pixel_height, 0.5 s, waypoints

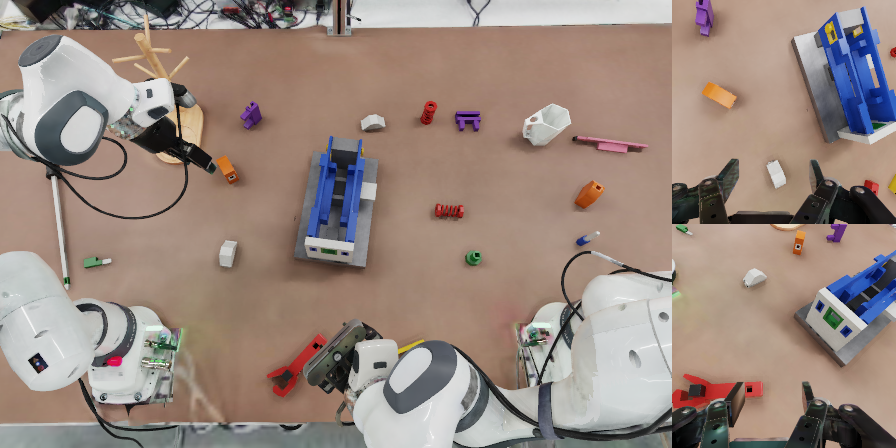R -2 827 58, -30 81 50, 72 -15 68, 56. L -297 768 416, 35 94 0, 83 -31 -46, 70. Camera 1039, 0 94 34, 100 0 0

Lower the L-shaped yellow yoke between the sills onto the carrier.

R367423125531537536501 L200165271500500500499
